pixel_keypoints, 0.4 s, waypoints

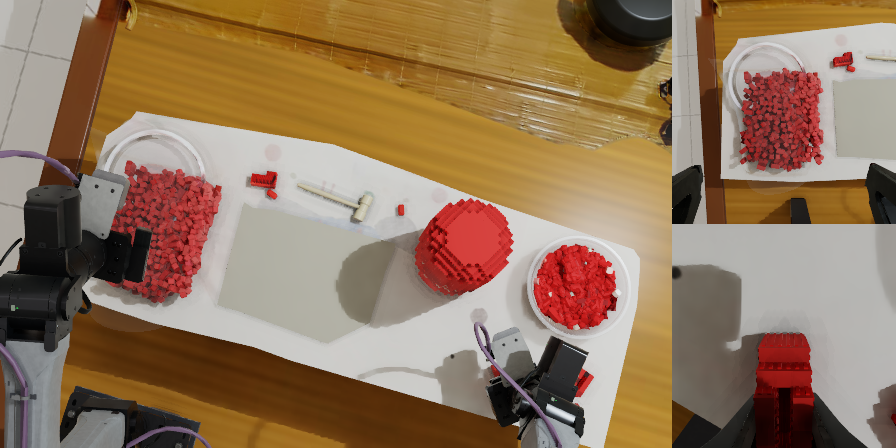R 275 254 1421, -7 -2 100, 93 -36 6, 24. L -295 4 1171, 12 -32 94, 96 27 -3, 90. Camera 1479, 0 -16 -99

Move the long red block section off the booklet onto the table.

R692769502661750502678739502 L240553500
